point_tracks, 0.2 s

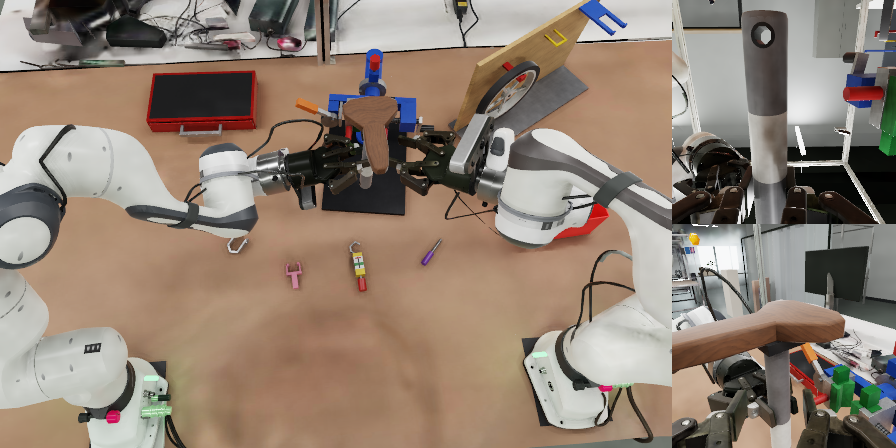R 117 -141 973, -84 -33 43, 49 -80 35, 51. L 67 -140 1041, 97 -18 -15, -11 -91 41, 28. Camera 1267, -1 -41 -91
0: (455.4, 168.3, 0.922)
1: (388.3, 164.8, 0.961)
2: (404.8, 137.4, 0.986)
10: (312.2, 167.4, 1.059)
11: (366.9, 145.9, 1.050)
12: (370.0, 165.8, 1.031)

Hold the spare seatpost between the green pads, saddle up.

0: (445.8, 164.6, 0.931)
1: (379.6, 161.1, 0.969)
2: (395.8, 134.2, 0.994)
10: (312.2, 167.5, 1.059)
11: (367.7, 151.6, 1.045)
12: (369.0, 160.0, 1.036)
